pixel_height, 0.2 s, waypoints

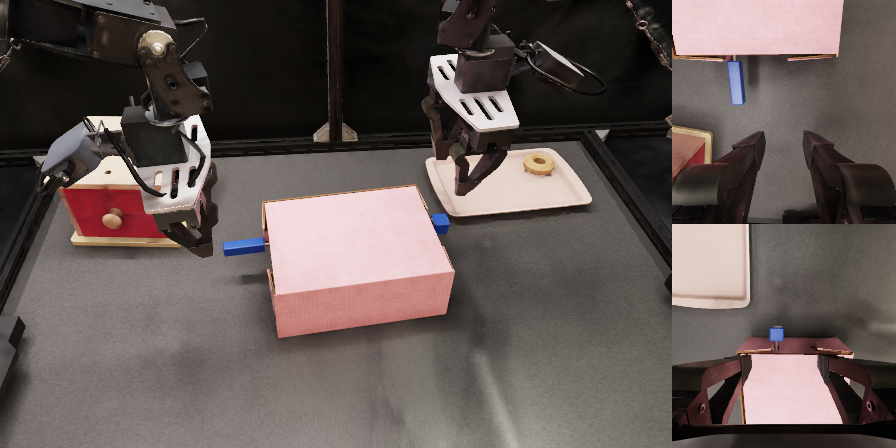R 133 386 500, 2 100 0, 18 0 -98, 60. L -139 405 410, 0 100 0, 16 0 -99, 31. Camera 530, 0 69 73, 100 0 0

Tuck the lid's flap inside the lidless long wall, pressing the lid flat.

R470164153500500501501 L200239127500500500502
